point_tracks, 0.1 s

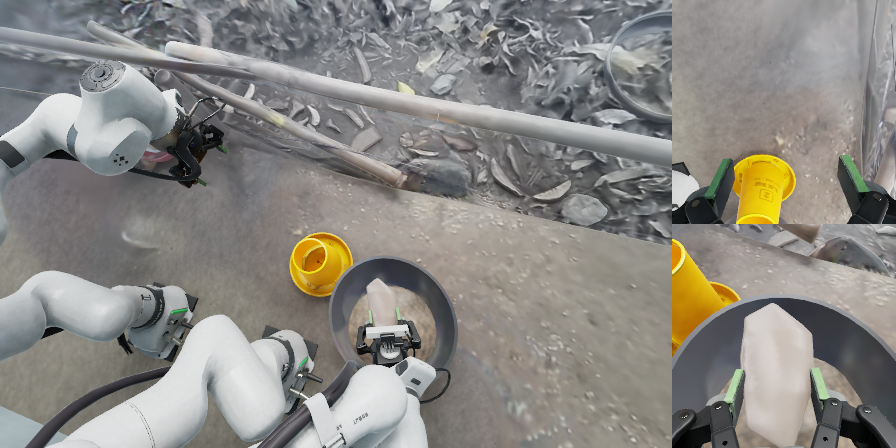R 116 218 814, 1 -56 83, 98 -15 -11, 61. L -306 -142 845, 16 26 95, 48 -86 16, 91. Camera 1031, -16 -26 -95
0: (390.2, 358.7, 0.715)
1: (367.6, 316.3, 0.819)
2: (401.0, 312.5, 0.810)
10: (186.0, 144.3, 0.731)
11: (225.7, 149.2, 0.854)
12: (201.9, 186.2, 0.837)

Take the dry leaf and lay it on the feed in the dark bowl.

0: (394.2, 368.9, 0.727)
1: (382.7, 324.8, 0.830)
2: (399.5, 324.2, 0.824)
10: (186.0, 144.4, 0.731)
11: (225.6, 149.3, 0.854)
12: (201.9, 186.3, 0.837)
